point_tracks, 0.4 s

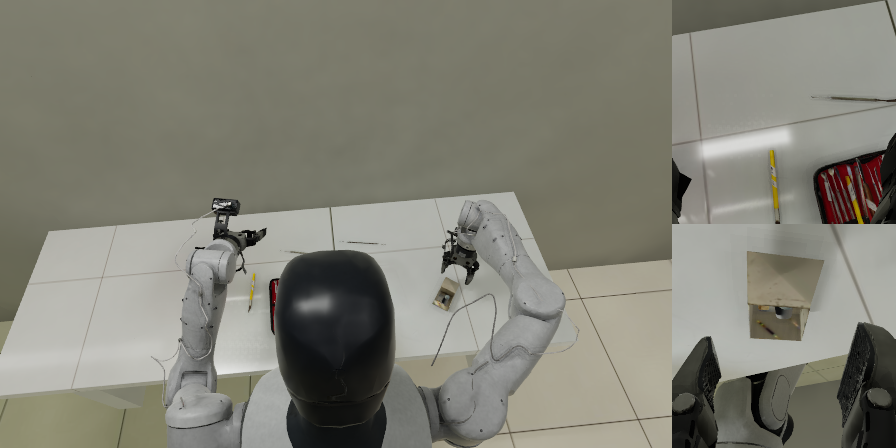R 383 166 1256, -7 74 67, 91 32 -26, 74. L -274 15 1153, 9 -35 93, 100 7 -7, 120. Camera 1234, -3 -56 -83
0: (465.9, 249.5, 1.176)
1: (440.5, 270.4, 1.268)
2: (469.5, 280.8, 1.244)
10: (229.6, 245.6, 1.041)
11: (266.8, 230.7, 1.148)
12: (220.3, 227.5, 1.157)

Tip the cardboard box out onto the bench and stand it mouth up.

0: (462.9, 257.2, 1.201)
1: (436.0, 279.4, 1.280)
2: (463.7, 292.1, 1.252)
